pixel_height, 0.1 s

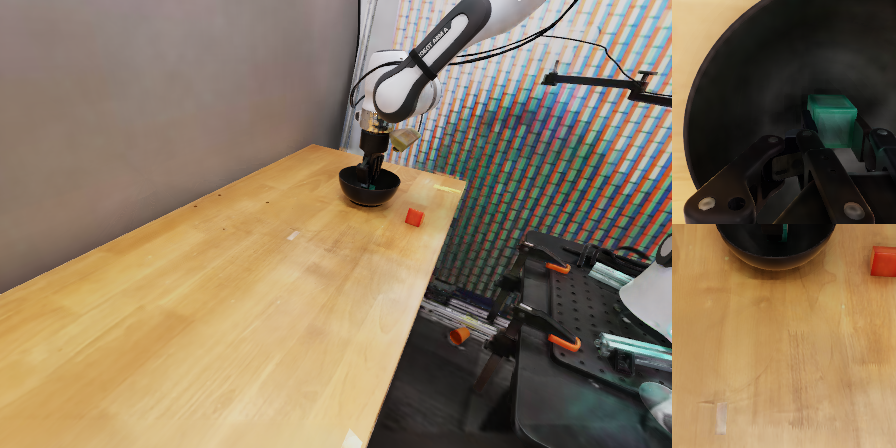R 121 376 824, 0 100 0, -48 0 -88, 28. Camera 406, 5 52 85, 100 -9 0

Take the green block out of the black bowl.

R370180060500500500472
